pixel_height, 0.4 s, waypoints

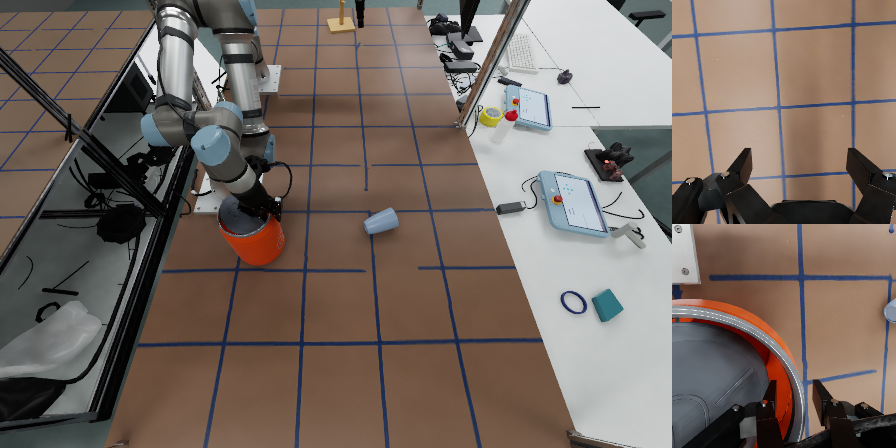R -197 721 437, 24 97 -2, 97 -24 -4, 36. L 101 564 1280, 13 99 -1, -5 -1 -100, 89. Camera 911, 0 87 50, 100 0 0

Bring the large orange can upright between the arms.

R273219186500500500464
